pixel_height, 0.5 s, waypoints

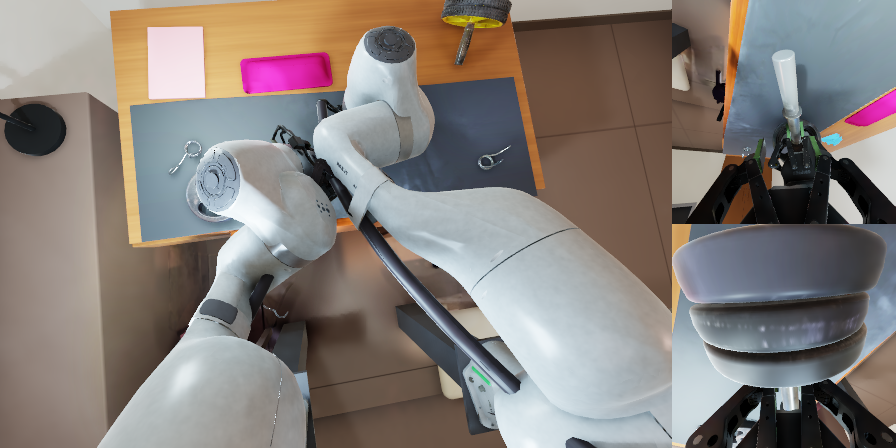R 86 665 249, -2 100 -5, 66 -2 -75, 28. L 26 588 175, 39 87 30, -60 -1 80, 65. Camera 737, 7 99 8, 100 -7 0

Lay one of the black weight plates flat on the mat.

R350150072499500500472 L329168110498495500499
